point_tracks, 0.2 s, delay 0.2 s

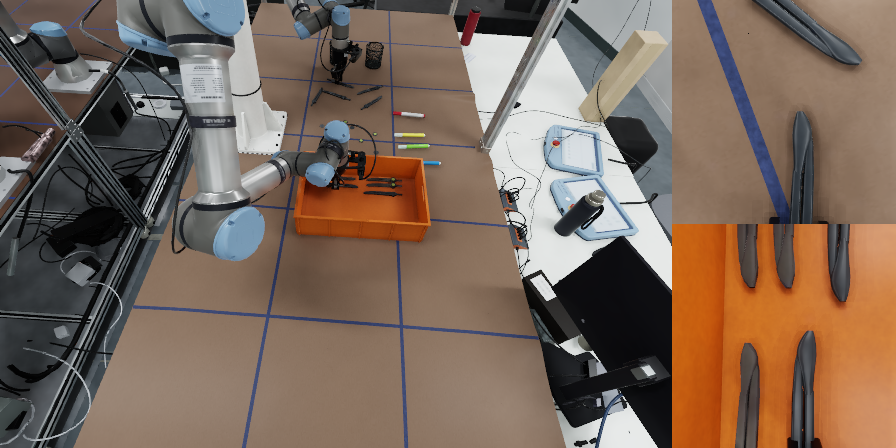R 0 -150 1298, -1 40 92, -6 92 -40, 12. L 13 -703 1680, -3 56 82, -44 73 -52, 30. Camera 1009, 3 -56 -83
0: (336.3, 166.9, 1.187)
1: (336.2, 180.5, 1.304)
2: (335.7, 188.0, 1.291)
10: (339.6, 56.6, 1.581)
11: (336.4, 82.9, 1.667)
12: (340.9, 77.7, 1.693)

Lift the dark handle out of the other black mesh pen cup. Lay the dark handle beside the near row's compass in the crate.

0: (336.3, 166.9, 1.187)
1: (336.1, 181.6, 1.302)
2: (335.8, 186.9, 1.293)
10: (339.6, 57.1, 1.583)
11: (336.5, 83.3, 1.670)
12: (340.7, 78.3, 1.694)
